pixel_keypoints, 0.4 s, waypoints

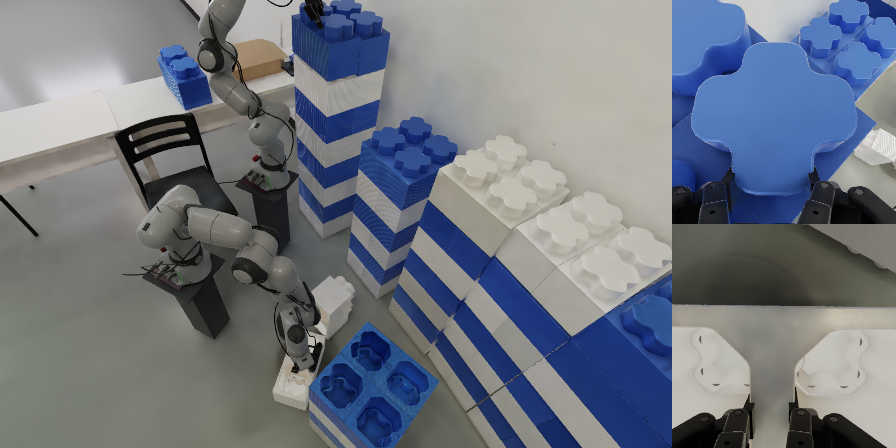R -164 633 1641, -4 63 78, -26 74 -62, 26. L -54 -791 1425, 45 65 62, -21 75 -63, 54. Camera 1866, 5 -63 -77

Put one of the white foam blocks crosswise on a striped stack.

R460681426463689429461696440 L470162510485211518488206500
